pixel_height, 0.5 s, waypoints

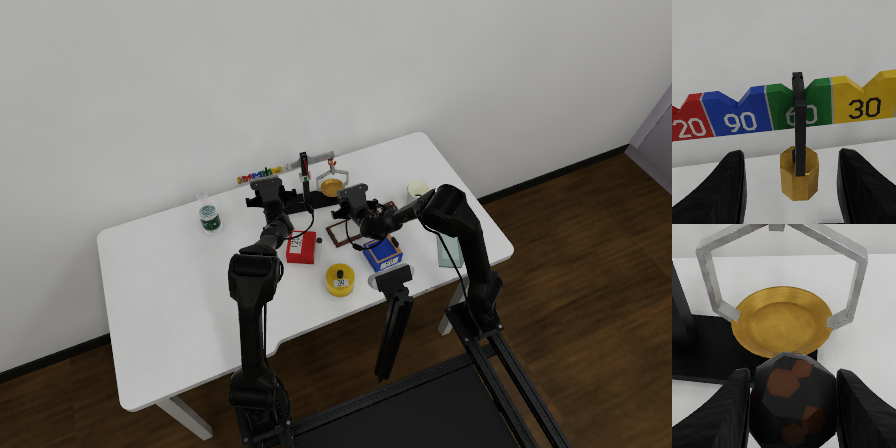R 32 1083 862, -32 46 83, 94 2 35, 34. L -201 1008 863, -25 26 94, 97 0 25, 39. Camera 1181, 0 81 58, 100 0 0

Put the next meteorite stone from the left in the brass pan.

R335188088499512498488 L268184173500500500501
